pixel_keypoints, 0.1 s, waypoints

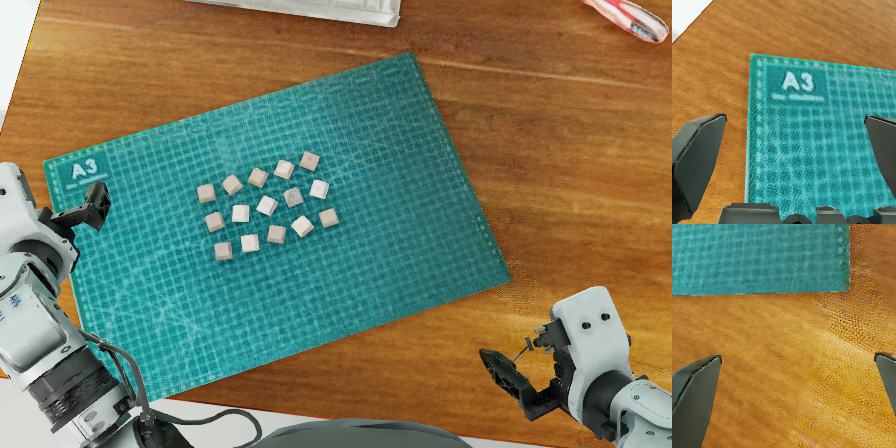R 185 114 696, -42 -30 86, 90 -29 33, 82. L -283 -22 742, -7 -54 84, 93 -33 -13, 82. Camera 753, 0 -30 -96

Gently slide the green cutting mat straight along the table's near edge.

R770766512637702511720649511 L206556518277434517193486516
